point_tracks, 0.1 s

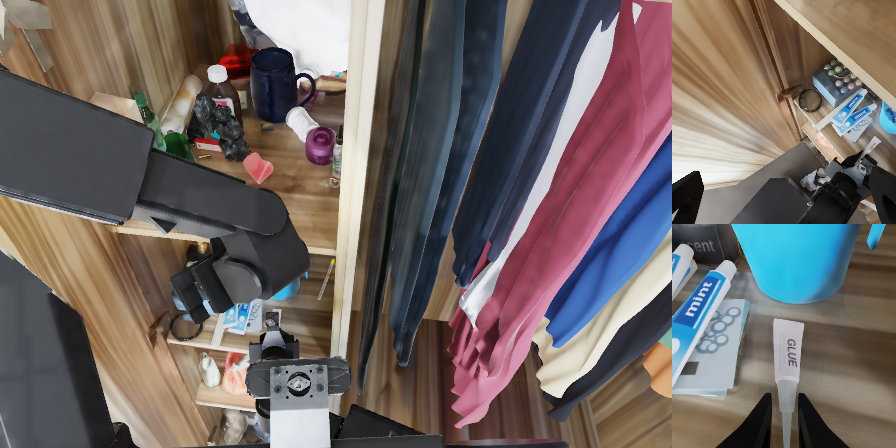R -134 244 1054, -9 -33 94, 100 -3 8, 14. L -174 72 657, -61 16 77, 66 -44 61, 95. Camera 977, 3 -66 -75
0: (274.1, 366.4, 0.942)
1: (268.3, 333.9, 1.053)
2: (283.7, 333.1, 1.056)
10: (252.1, 268.1, 0.565)
11: (243.3, 256.0, 0.693)
12: (175.3, 298.3, 0.622)

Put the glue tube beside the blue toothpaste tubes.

0: (272.3, 365.6, 0.948)
1: (270.0, 333.0, 1.060)
2: (279.0, 332.5, 1.062)
10: (252.1, 268.1, 0.565)
11: (243.7, 255.8, 0.693)
12: (174.7, 298.6, 0.622)
